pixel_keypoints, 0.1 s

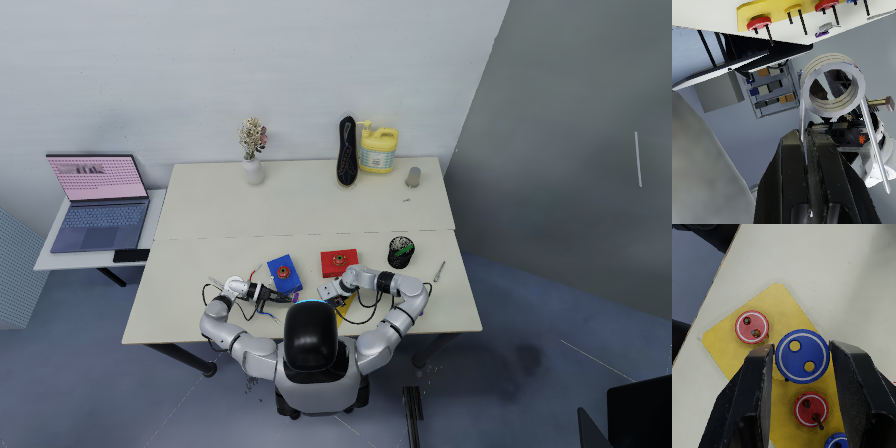R -22 262 1178, -49 65 58, -46 -76 47, 25. L -157 248 1164, 94 30 16, 26 -94 23, 2. Camera 1213, -1 -54 -84

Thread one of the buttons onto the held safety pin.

R508570481484604476481595465 L417599500453610499451616501
